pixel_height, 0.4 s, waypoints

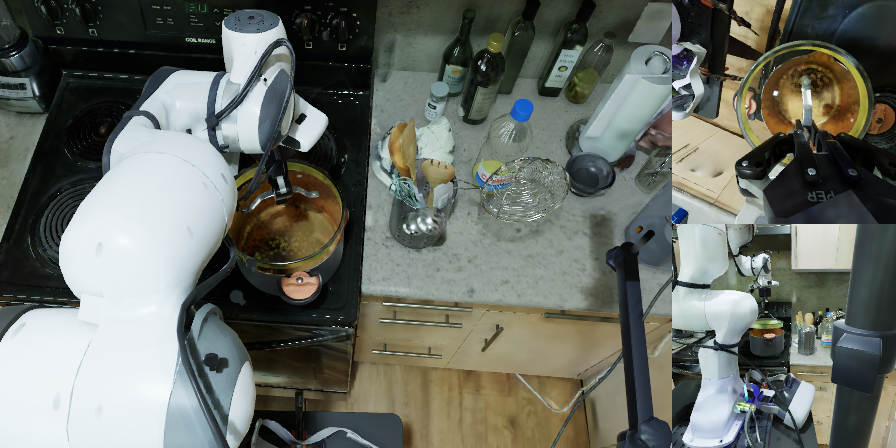R -96 860 492, 2 99 -16, -28 16 95, 14. Camera 1098, 0 89 45, 100 0 0

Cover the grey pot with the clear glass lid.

R281194234500501499486
